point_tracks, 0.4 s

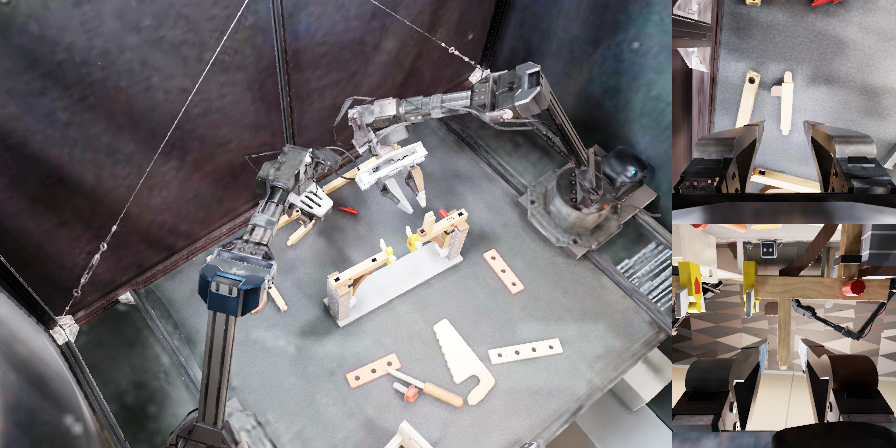R 156 -39 1209, 49 81 -30, 86 -42 27, 24. L -82 -12 1349, -1 51 86, 77 55 -32, 36. Camera 1215, 0 -52 -86
0: (384.0, 156.4, 1.245)
1: (406.4, 208.8, 1.203)
2: (424.8, 199.6, 1.215)
10: (295.9, 187.9, 1.245)
11: (308.3, 225.5, 1.340)
12: (288.9, 211.5, 1.358)

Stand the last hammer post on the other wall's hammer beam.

0: (384.0, 156.4, 1.245)
1: (406.1, 208.9, 1.203)
2: (425.1, 199.4, 1.215)
10: (296.5, 192.8, 1.259)
11: (308.7, 230.2, 1.352)
12: (289.2, 216.2, 1.370)
